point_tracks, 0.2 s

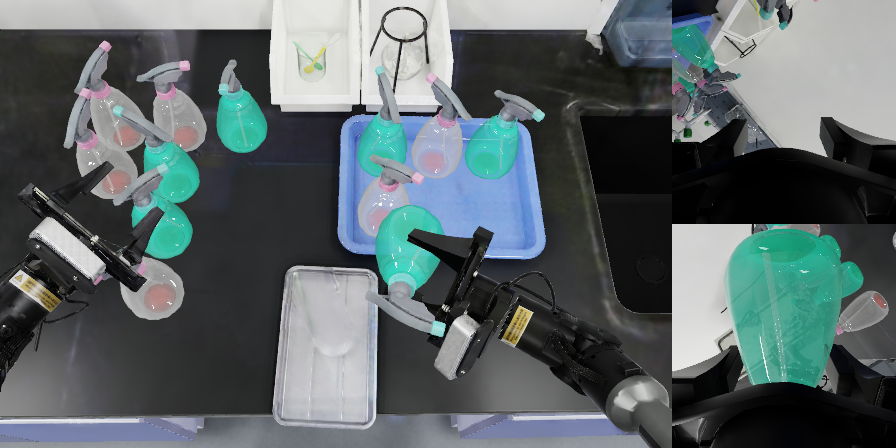R 86 50 671, -85 -43 32, -23 83 51, 69. L -244 -34 650, 54 -73 41, -64 -68 -36, 64. Camera 860, 1 -44 -90
0: (500.5, 312.8, 0.633)
1: (418.8, 235.0, 0.649)
2: (396.8, 293.2, 0.694)
10: (50.2, 273.6, 0.600)
11: (99.1, 169.4, 0.635)
12: (154.6, 219.2, 0.665)

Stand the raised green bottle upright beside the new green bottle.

0: (476.4, 321.5, 0.613)
1: (380.9, 264.5, 0.630)
2: (375.0, 291.6, 0.662)
10: (87.7, 305.0, 0.593)
11: (144.2, 199.7, 0.612)
12: (192.6, 250.4, 0.655)
